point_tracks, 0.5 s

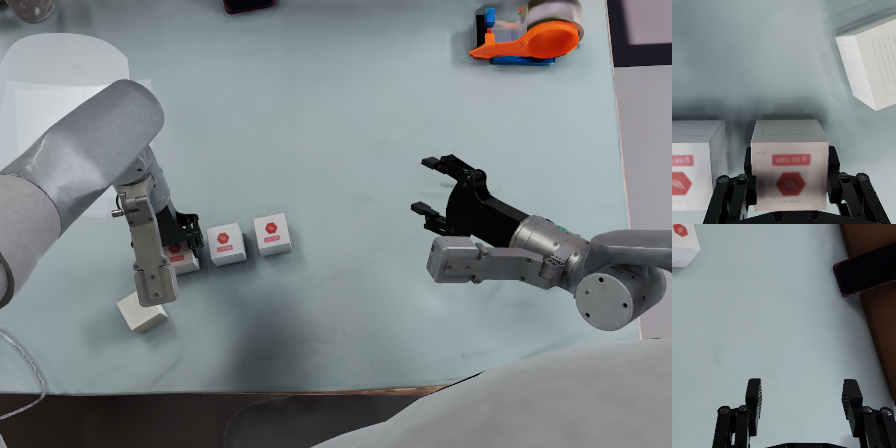R 115 -43 862, -68 -43 59, 16 -88 -46, 53. L -219 37 972, 6 51 86, -98 21 -6, 40. Camera 985, 0 -27 -96
0: (512.2, 231.8, 0.791)
1: (424.0, 214.8, 0.879)
2: (437.4, 160.4, 0.846)
10: (150.9, 204.8, 0.869)
11: (153.6, 255.8, 0.971)
12: (197.3, 246.7, 0.974)

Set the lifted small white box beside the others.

0: (512.1, 231.9, 0.791)
1: (423.8, 215.0, 0.879)
2: (437.3, 160.3, 0.846)
10: (149.1, 202.9, 0.868)
11: (147.1, 255.1, 0.969)
12: (200.2, 244.3, 0.973)
